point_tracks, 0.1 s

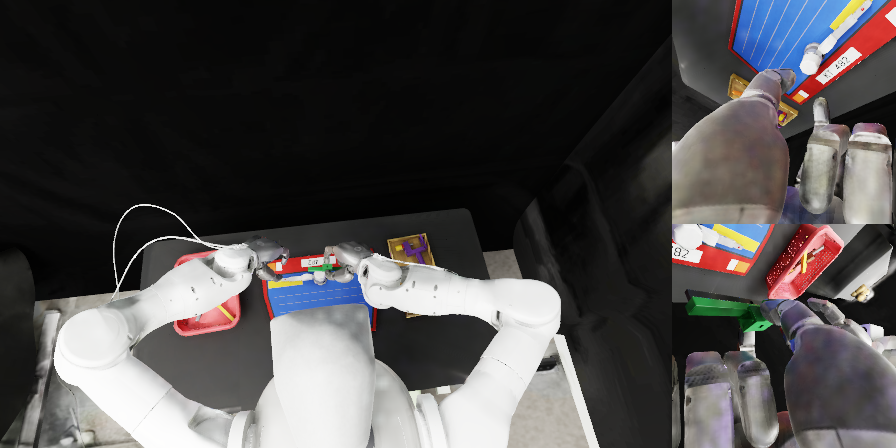R -25 124 1101, -52 41 75, -2 87 -49, 15, tips -46 -83 193, -43 -106 194, -26 -77 96, -8 -80 90, 10 -87 79. L -159 130 1119, 19 53 82, 14 -84 52, 32, tips -48 75 194, -46 114 194, -25 79 99, -6 81 93, 14 87 83. Camera 1295, -1 -43 -90
0: (350.5, 252.7, 1.011)
1: (327.2, 262.0, 1.110)
2: (326.9, 273.5, 1.092)
3: (-0.046, -0.083, 0.193)
4: (-0.043, -0.106, 0.194)
5: (-0.026, -0.077, 0.096)
6: (-0.008, -0.080, 0.090)
7: (0.010, -0.087, 0.079)
10: (266.8, 249.1, 1.020)
11: (282.6, 261.2, 1.132)
12: (278.8, 277.5, 1.105)
13: (-0.048, 0.075, 0.194)
14: (-0.046, 0.114, 0.194)
15: (-0.025, 0.079, 0.099)
16: (-0.006, 0.081, 0.093)
17: (0.014, 0.087, 0.083)

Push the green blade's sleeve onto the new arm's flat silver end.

0: (350.5, 253.0, 1.012)
1: (327.1, 264.7, 1.106)
2: (327.0, 271.3, 1.096)
10: (281.9, 244.4, 1.004)
11: (298.4, 257.6, 1.114)
12: (296.6, 274.4, 1.084)
